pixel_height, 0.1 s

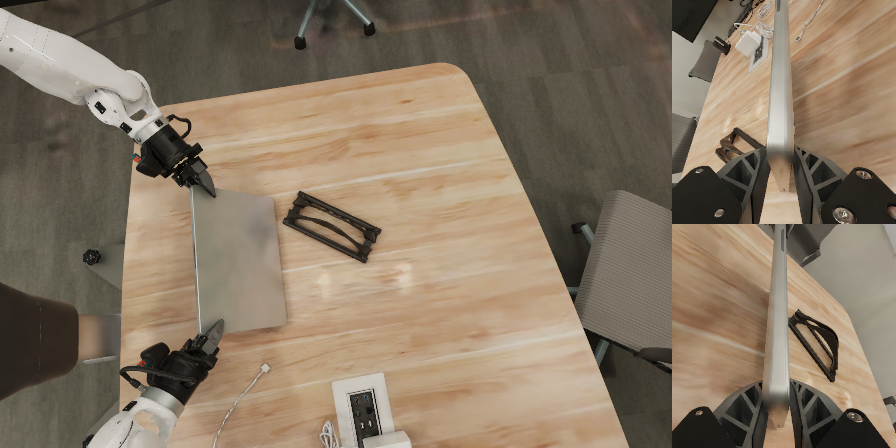R -231 833 -10, 36 52 77, 74 -67 11, 14. L -271 836 275, 57 53 -63, -73 68 -10, 14. Camera 971, 1 97 24, 100 -1 0

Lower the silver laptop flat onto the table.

R215329127500500490498 L205197124501500493498
